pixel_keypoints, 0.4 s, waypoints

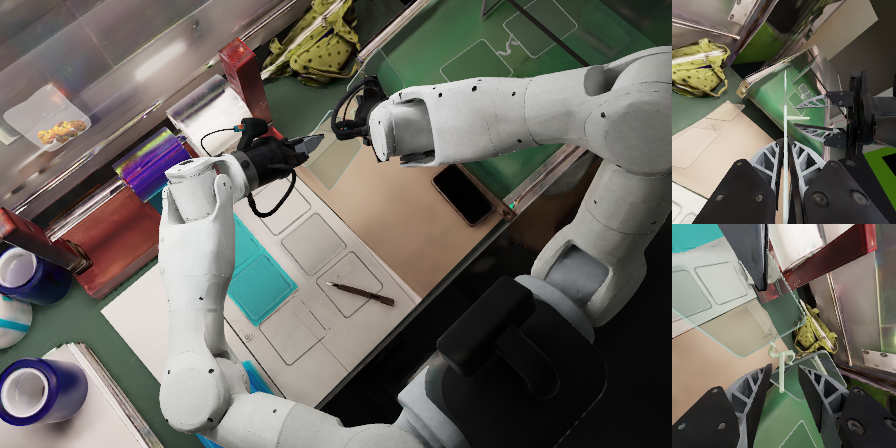R 57 -204 1005, -22 -25 94, -18 -94 -29, 31. L -35 -155 989, 76 -43 49, 60 14 -79, 3. Camera 1225, 0 -29 -96

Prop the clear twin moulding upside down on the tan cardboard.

R560346470541362475537316473 L425425499479388503474387498
